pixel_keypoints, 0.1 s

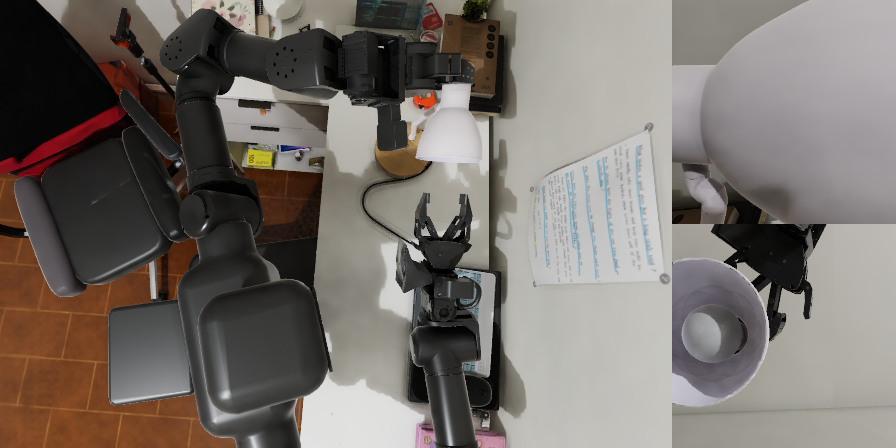R 208 -52 663, 5 -99 -12, 100 6 -1, 62. L 224 -267 640, 87 -10 48, -48 -14 86, 50. Camera 916, 0 -19 -98

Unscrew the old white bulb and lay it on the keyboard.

R604545498589451497629455497 L571273500615286473627281529
